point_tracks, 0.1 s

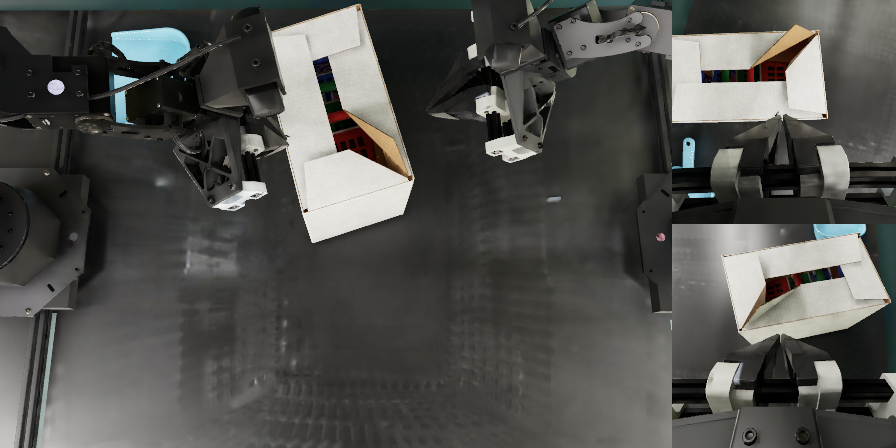R 112 -126 626, -70 20 69, -4 -97 24, 0. L -63 -88 610, 58 5 81, 26 94 -24, 0. Camera 802, -3 -24 -97
0: (546.9, 62.9, 0.543)
1: (441.4, 115.0, 0.623)
2: (439.8, 97.7, 0.628)
10: (183.5, 117.4, 0.513)
11: (277.3, 148.5, 0.608)
12: (272.9, 131.2, 0.612)

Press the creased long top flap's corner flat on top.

0: (547.1, 63.0, 0.543)
1: (441.4, 114.9, 0.623)
2: (439.9, 97.6, 0.628)
10: (161.6, 109.4, 0.505)
11: (259.3, 142.5, 0.601)
12: (254.8, 125.1, 0.605)
